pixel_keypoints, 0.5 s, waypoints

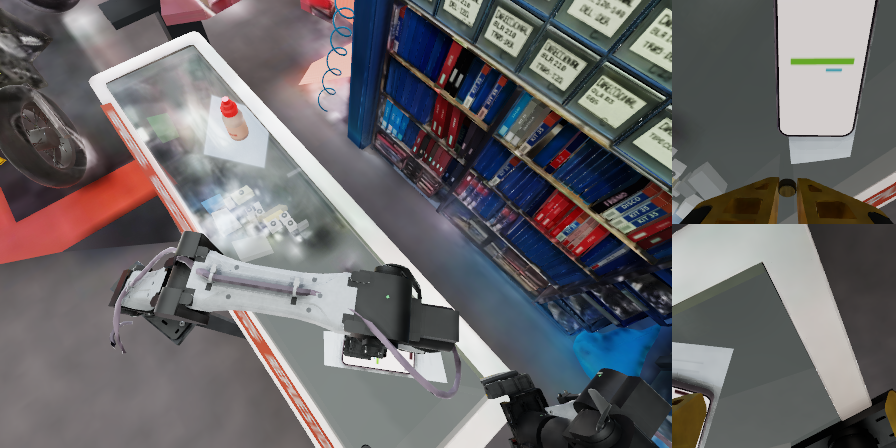R 275 322 515, -1 40 92, 27 88 -38, 93. L 49 191 580, -2 40 92, -15 91 -39, 7. Camera 724, 0 -40 -92

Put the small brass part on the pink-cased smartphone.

R716822500653739502688858498 L546677551536691544538673539
